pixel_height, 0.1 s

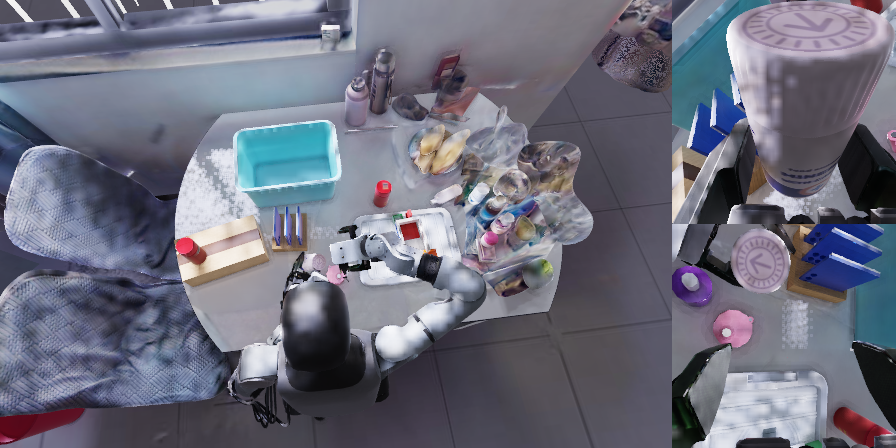R 14 887 288, -54 81 21, -16 -35 92, 81. L -78 970 285, 22 23 95, 76 58 -31, 47. Camera 1068, -1 93 37, 100 1 0

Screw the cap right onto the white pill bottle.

R350246187500505501501 L310259098500500500454
